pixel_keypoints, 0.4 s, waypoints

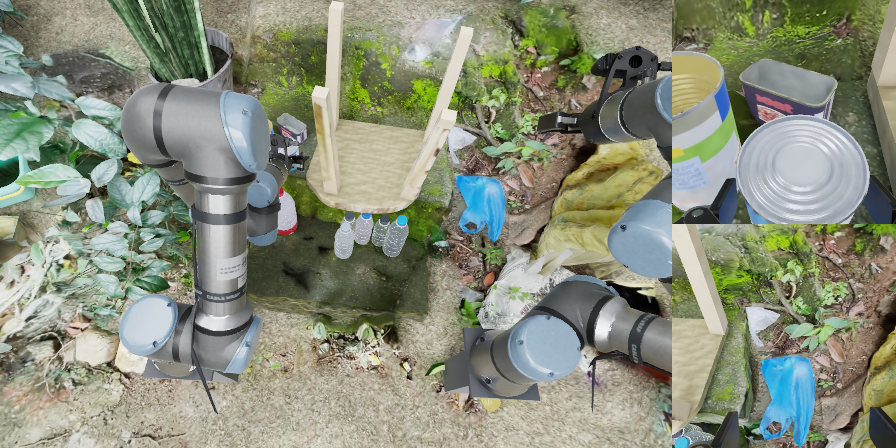R 448 -181 720, 10 -12 99, 99 11 -9, 88. L -150 -217 1140, 9 -45 89, 99 12 -4, 87. Camera 950, 2 -47 -88

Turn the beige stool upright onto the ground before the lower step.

R654394577627365555681382532 L438425441468406444429400446
